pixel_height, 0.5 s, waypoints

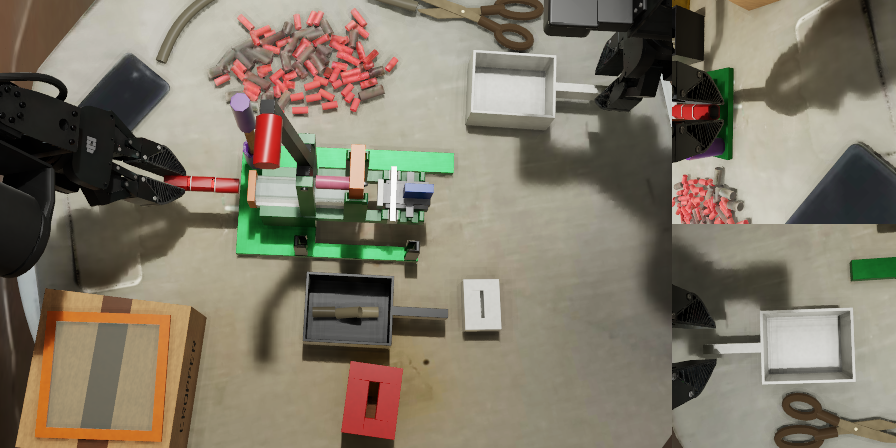R 303 927 358, -6 100 1, 7 -1 100, 30. L -179 922 240, 52 85 -2, 4 0 100, 16. Camera 1005, 0 98 21, 100 0 0

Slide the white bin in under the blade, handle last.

R597092041499500501494 L170182083500500500498
